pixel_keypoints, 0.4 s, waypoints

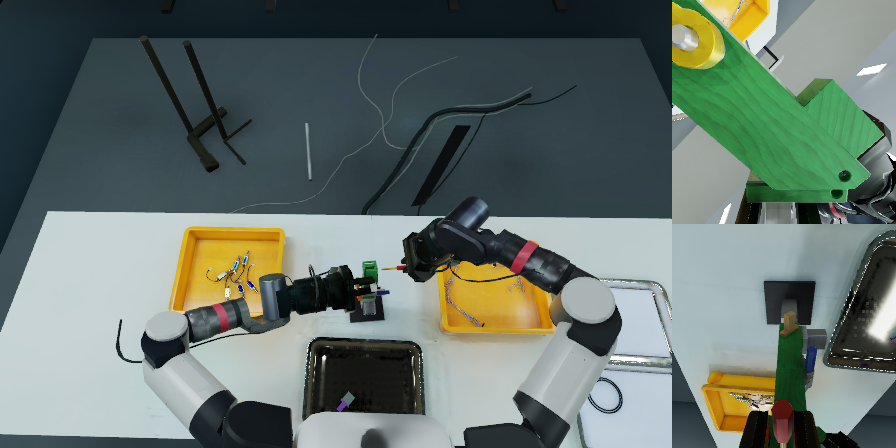R 183 110 1055, -32 44 84, 8 89 -44, 12. L 91 156 1044, 97 -13 18, -7 -94 -32, 14. Camera 1309, -2 -45 -89

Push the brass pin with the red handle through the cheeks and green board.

R594536500569558498571569502 L490603498535586499536596495
